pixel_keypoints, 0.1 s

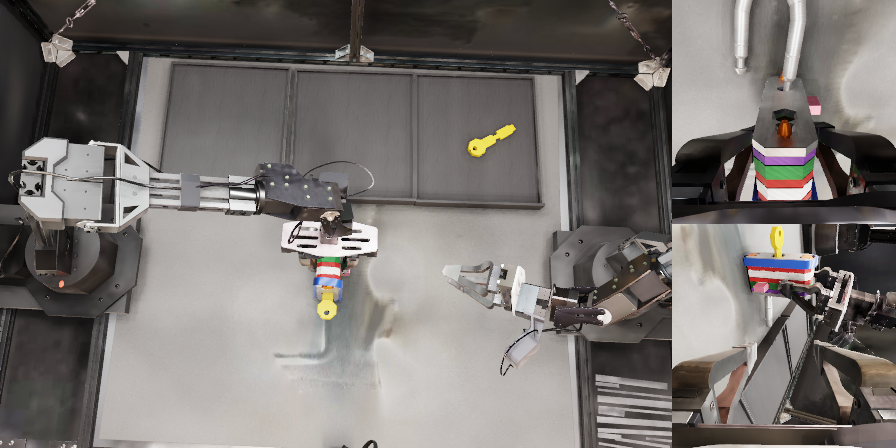R 184 83 923, -90 -15 41, -34 -37 -87, 48. L -12 74 993, 1 47 88, 100 4 -3, 38. Camera 1061, 0 -23 -97

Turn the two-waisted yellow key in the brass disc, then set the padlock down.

R694601500619588502612568498 L490520501497567501485566500
